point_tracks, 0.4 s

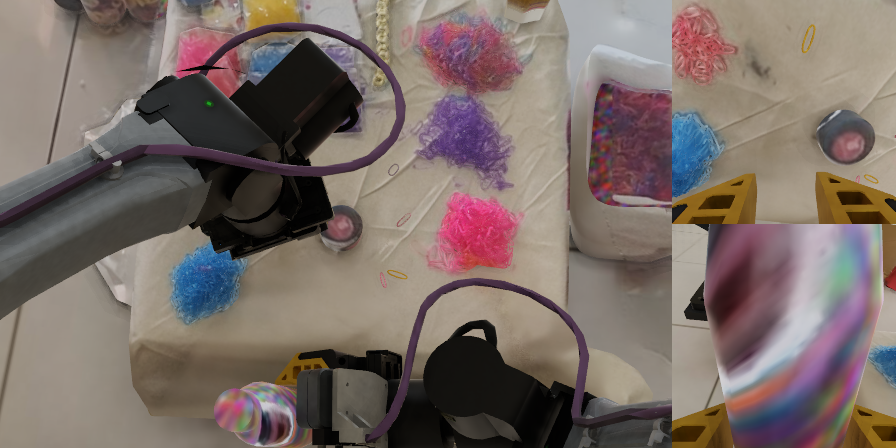R -38 157 783, -94 7 33, 1 -97 24, 47. L -48 -1 833, 13 21 97, 95 -32 -6, 26. Camera 1080, -1 -31 -95
0: (433.5, 416.2, 0.744)
1: (288.4, 459.7, 0.775)
2: (290.0, 375.6, 0.791)
10: (250.3, 189.3, 0.717)
11: (305.7, 214.2, 0.832)
12: (255.0, 231.2, 0.835)

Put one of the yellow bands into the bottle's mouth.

0: (433.5, 416.3, 0.744)
1: (289.0, 432.1, 0.780)
2: (289.6, 402.6, 0.786)
10: (273.8, 102.7, 0.740)
11: (318.9, 154.6, 0.853)
12: (270.1, 141.7, 0.860)
